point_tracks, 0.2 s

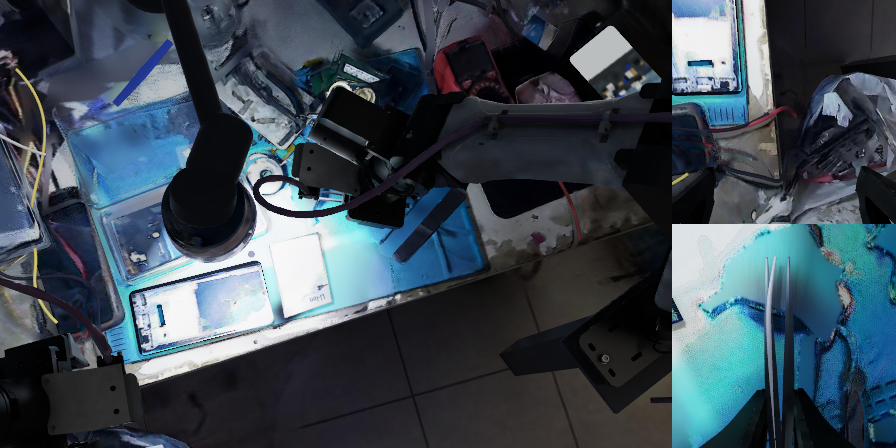R 27 -32 890, -26 20 95, 13 -96 24, 13. L -252 178 718, 23 17 96, 22 95 -22, 71. Camera 875, 0 -23 -97
0: (390.6, 171.9, 0.776)
1: (356.8, 210.6, 0.886)
2: (359.9, 185.1, 0.894)
10: (0.2, 413.7, 0.603)
11: (88.8, 450.2, 0.708)
12: (75.7, 358.2, 0.728)

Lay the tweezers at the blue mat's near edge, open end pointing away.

0: (392.6, 164.1, 0.753)
1: (357.9, 202.5, 0.863)
2: (360.5, 181.1, 0.869)
10: (-0.1, 413.5, 0.603)
11: (88.6, 449.7, 0.708)
12: (75.5, 358.3, 0.728)
